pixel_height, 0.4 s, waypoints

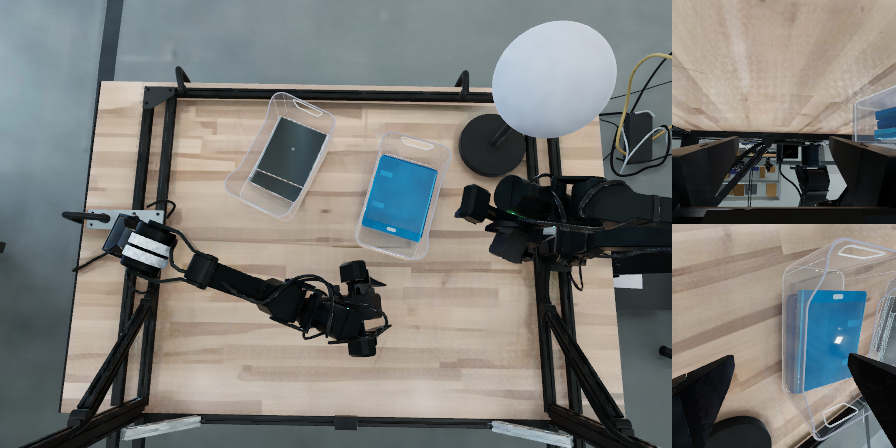R 277 856 178, -45 89 7, -86 -45 24, 79. L 101 944 13, 81 58 8, -11 1 99, 79. Camera 1012, 0 98 20, 100 0 0

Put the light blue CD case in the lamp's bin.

done
